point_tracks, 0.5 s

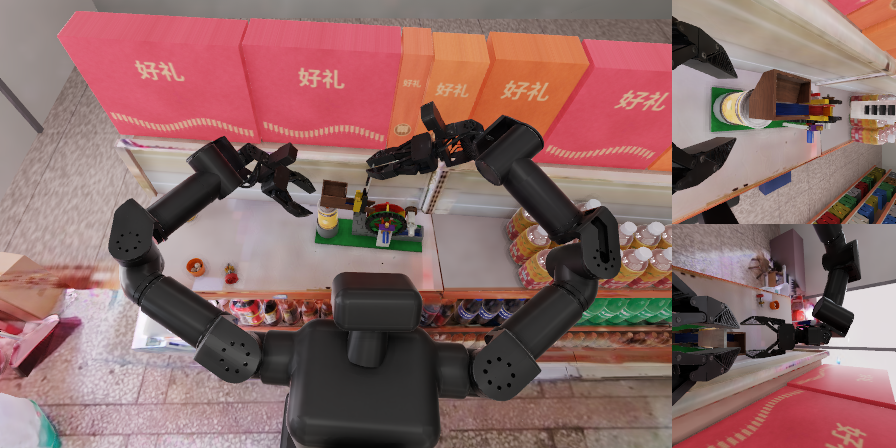R 93 -143 984, -87 19 45, 9 -84 53, 25. L -73 -61 1140, 68 43 59, -9 85 -52, 76. Camera 1088, 1 -53 -85
0: (418.3, 154.8, 0.930)
1: (372.1, 174.5, 0.972)
2: (372.9, 160.9, 0.996)
10: (279.9, 183.0, 1.069)
11: (309.2, 216.9, 1.115)
12: (313.1, 190.0, 1.165)

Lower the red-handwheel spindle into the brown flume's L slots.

0: (439.6, 156.0, 0.927)
1: (392.5, 174.1, 0.972)
2: (392.6, 163.8, 0.991)
10: (279.9, 183.0, 1.069)
11: (309.2, 217.0, 1.115)
12: (313.2, 190.0, 1.165)
